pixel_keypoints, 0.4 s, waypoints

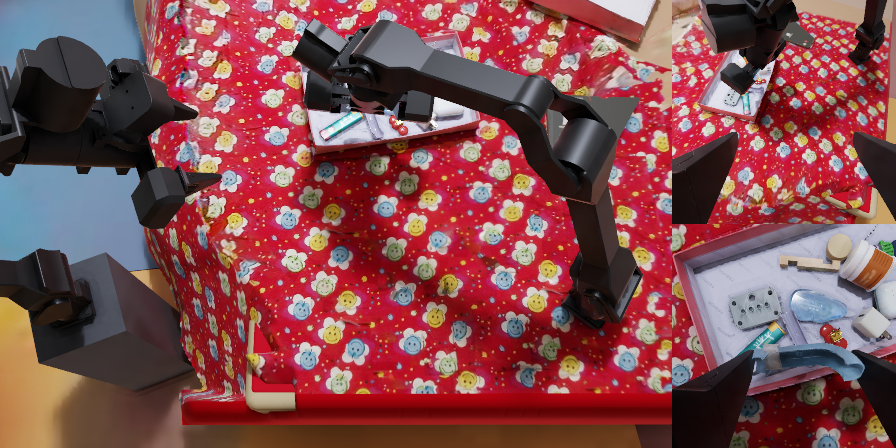R 53 -191 945, 6 -5 100, 99 13 -5, 67. L -157 -90 686, 71 -3 70, 38 86 -35, 86. Camera 934, -2 -35 -94

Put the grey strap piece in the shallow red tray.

R534287497520305496549311498 L261374500
